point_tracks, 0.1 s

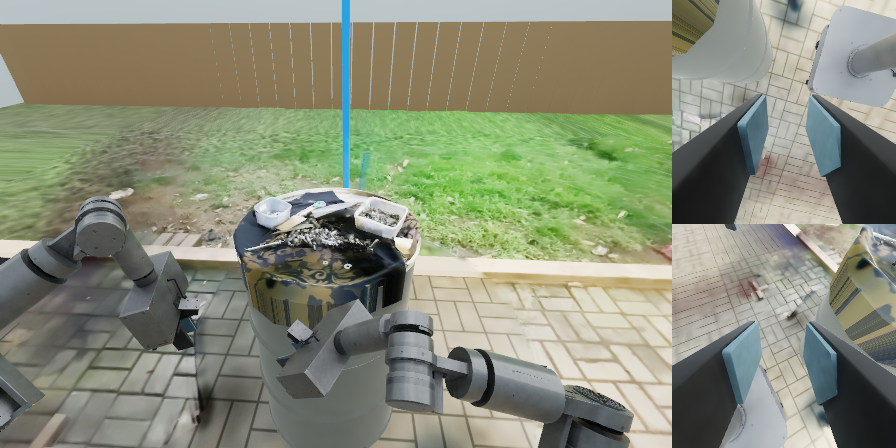R -77 237 577, -59 41 69, 51 -47 72, 33. L -291 215 620, 17 82 55, 21 52 -83, 30. Base. Camera 612, 0 -85 -53
0: (332.1, 345.5, 0.494)
1: (283.8, 366.9, 0.558)
2: (301.8, 344.4, 0.596)
10: (155.6, 291.8, 0.553)
11: (183.2, 345.8, 0.599)
12: (187.8, 325.1, 0.640)
base: (0.000, 0.000, 0.000)

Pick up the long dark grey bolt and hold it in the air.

0: (332.1, 345.5, 0.494)
1: (283.9, 366.8, 0.558)
2: (301.7, 344.5, 0.596)
10: (155.5, 291.9, 0.553)
11: (183.3, 345.4, 0.600)
12: (187.7, 325.4, 0.640)
base: (0.009, -0.005, 0.003)
